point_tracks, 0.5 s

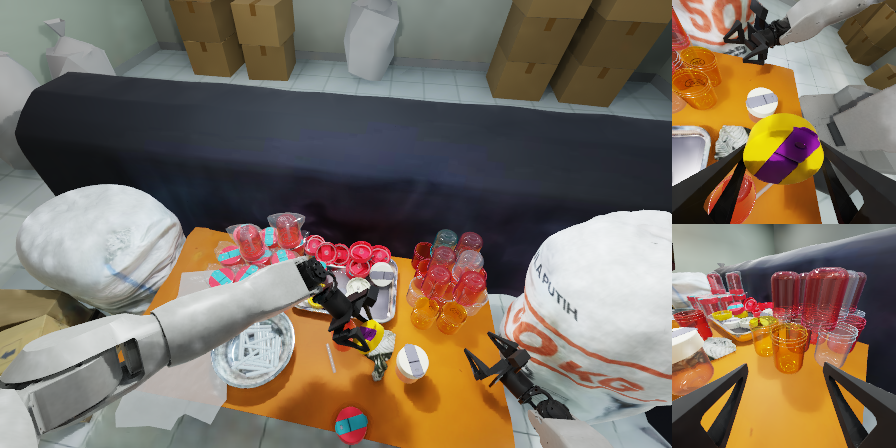R 404 338 848, -51 -58 64, 86 -38 34, 89. L 77 272 741, 67 72 17, -27 45 -85, 80. Base. Camera 965, 0 -66 -75
0: (517.7, 383.4, 0.771)
1: (465.8, 354.4, 0.829)
2: (493.1, 334.4, 0.866)
10: (334.5, 301.5, 0.720)
11: (363.4, 351.1, 0.698)
12: (370.8, 319.9, 0.783)
base: (0.000, 0.000, 0.000)

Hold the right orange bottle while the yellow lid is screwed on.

0: (517.4, 384.3, 0.781)
1: (466.1, 355.4, 0.841)
2: (493.6, 335.8, 0.876)
10: (335.0, 303.7, 0.715)
11: (363.9, 346.4, 0.718)
12: (368.9, 326.9, 0.767)
